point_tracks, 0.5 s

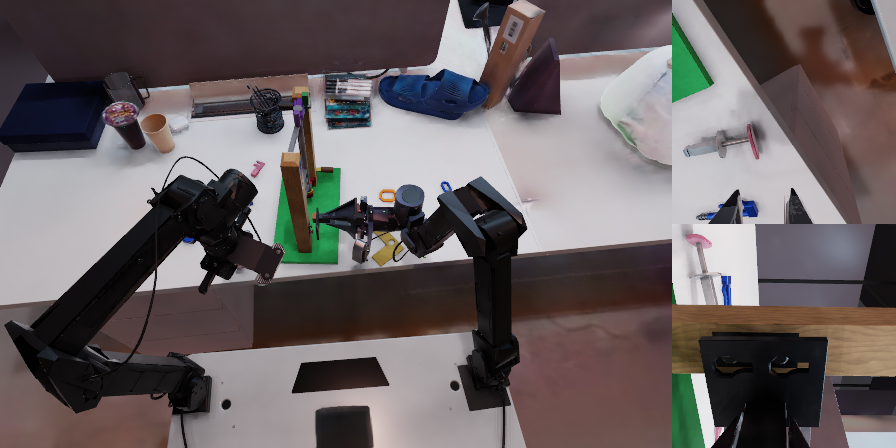R -18 -12 894, -100 0 2, -2 -51 -86, 20. L -193 74 757, 1 43 90, -37 84 -40, 21. Camera 863, -2 -52 -85
0: (381.2, 218.4, 0.892)
1: (328.5, 223.0, 0.912)
2: (327.9, 213.8, 0.877)
10: (218.1, 237.4, 0.649)
11: (230.6, 272.1, 0.749)
12: (240.5, 253.5, 0.765)

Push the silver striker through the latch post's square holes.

0: (380.3, 218.0, 0.894)
1: (327.5, 219.8, 0.905)
2: (327.2, 215.2, 0.888)
10: (208.7, 230.9, 0.736)
11: (227.2, 269.8, 0.825)
12: (221.4, 250.8, 0.849)
